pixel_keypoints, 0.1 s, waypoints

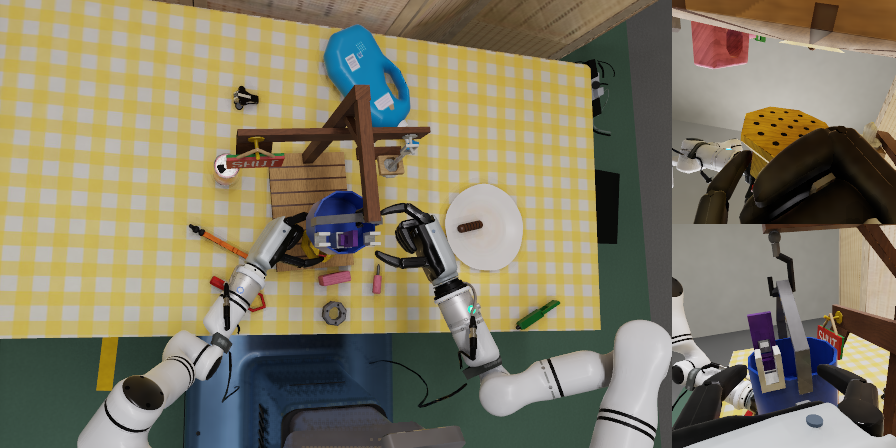R 77 14 794, -96 -18 -23, 13 -96 24, 60, tips -6 60 135, -6 139 142, -14 89 85, -32 88 81, -51 93 79. L -32 36 947, 99 6 14, 2 -97 25, 58, tips 13 59 135, 15 135 143, 20 86 84, 37 87 77, 56 94 73. Camera 1032, 25 -9 -96

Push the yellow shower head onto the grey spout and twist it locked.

R607530494540548492545473494t500501500i500499500 L423522501485516495484539507t500499500i500499500
